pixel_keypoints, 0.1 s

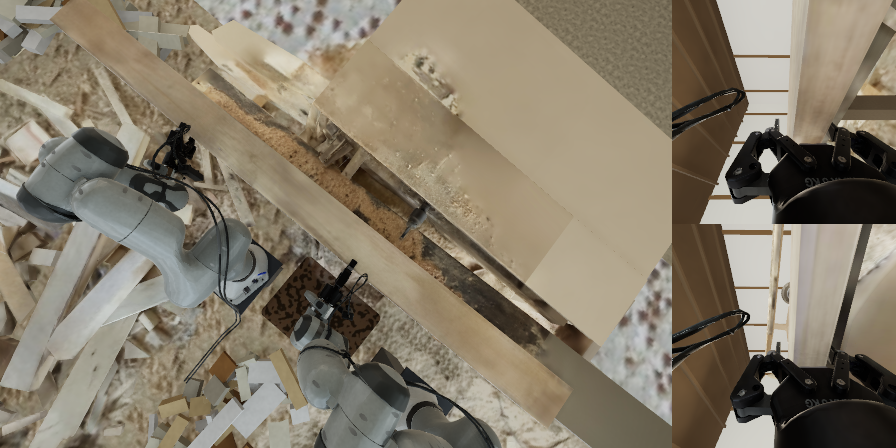R 64 134 1050, 57 -81 12, 0 14 99, 75. L -559 -362 1121, 32 -94 14, 0 15 99, 76. Camera 1094, 0 -14 -99

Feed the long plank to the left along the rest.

R499598502519556507517556497 L342401503360367498349351508
